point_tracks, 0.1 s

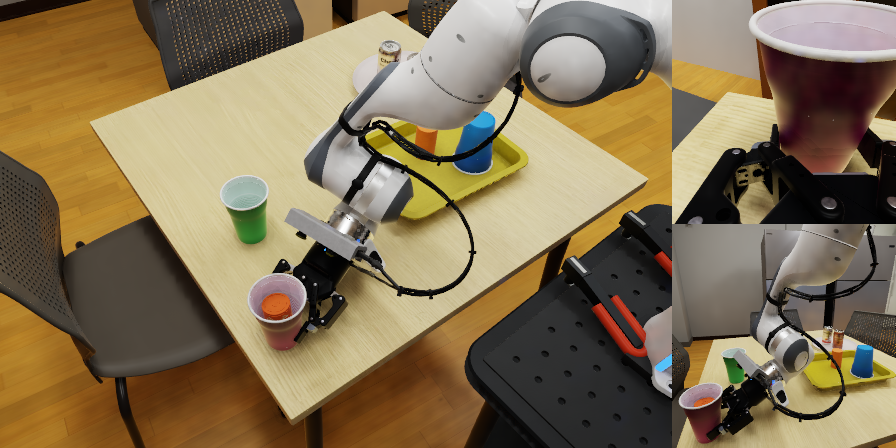R -91 174 927, -56 80 -21, -79 -45 41, 69. Camera 836, -1 -66 -75
0: (322.3, 269.3, 0.953)
1: (302.0, 342.0, 0.909)
2: (262.0, 314.1, 0.945)

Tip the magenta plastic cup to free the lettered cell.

0: (325.6, 255.8, 0.933)
1: (305.3, 329.7, 0.890)
2: (264.4, 301.8, 0.927)
